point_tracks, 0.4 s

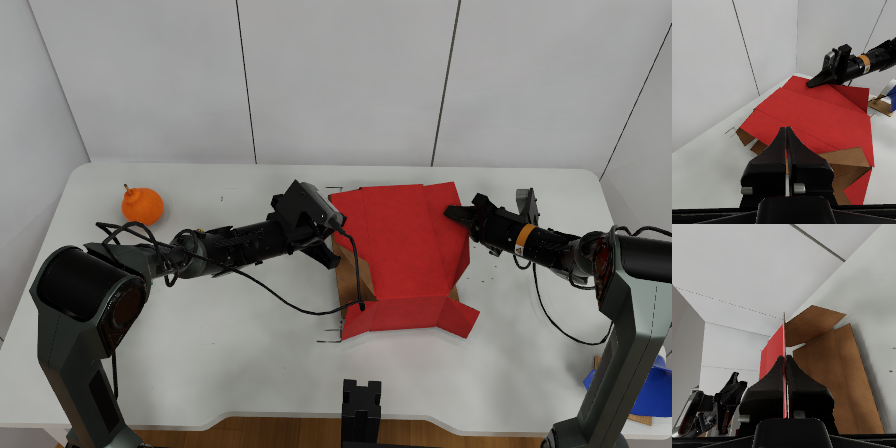R 210 -19 1057, -73 -33 60, 37 55 75, 3. L 3 -6 992, 74 -20 64, 59 64 -49, 0. Camera 980, 0 -62 -79
0: (514.8, 236.2, 0.985)
1: (452.2, 209.5, 1.049)
2: (455.1, 216.7, 1.066)
10: (279.8, 235.8, 0.915)
11: (341.1, 224.5, 0.987)
12: (334.0, 216.9, 0.997)

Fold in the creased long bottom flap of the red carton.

0: (514.9, 236.1, 0.985)
1: (452.5, 209.9, 1.050)
2: (455.0, 216.2, 1.065)
10: (282.2, 222.2, 0.937)
11: (343.3, 214.9, 1.007)
12: (336.8, 207.2, 1.017)
